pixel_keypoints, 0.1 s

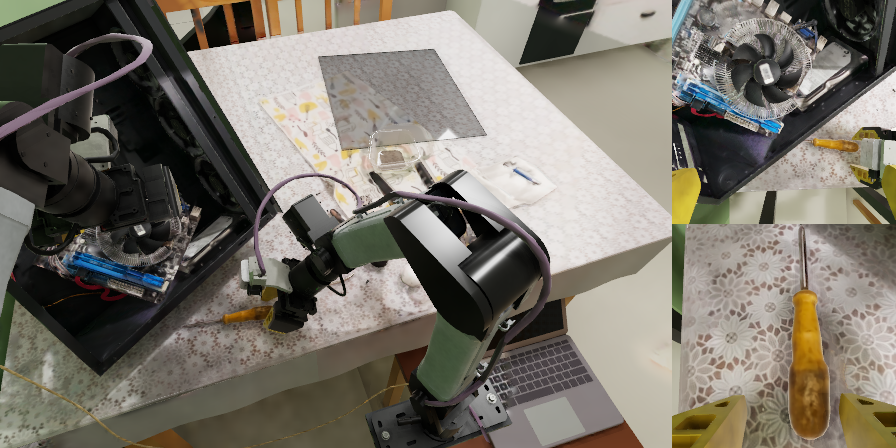R -116 148 751, -68 57 46, -18 -74 64, 48. L -262 -11 526, -12 17 98, 95 -25 16, 94. Camera 719, -1 -62 -78

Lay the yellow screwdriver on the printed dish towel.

R473578512430654515428599517
